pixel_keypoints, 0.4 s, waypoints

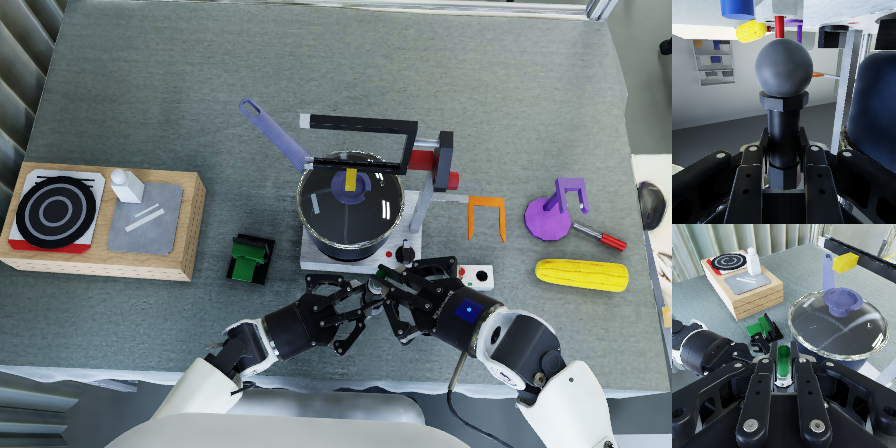R 65 73 771, -69 -33 64, 61 -74 29, 14. L 57 106 862, 91 -40 8, -40 -86 32, 26. Camera 988, 0 -36 -93

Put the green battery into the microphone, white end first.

R618639512543591515551574509 L465652500534594495540612505
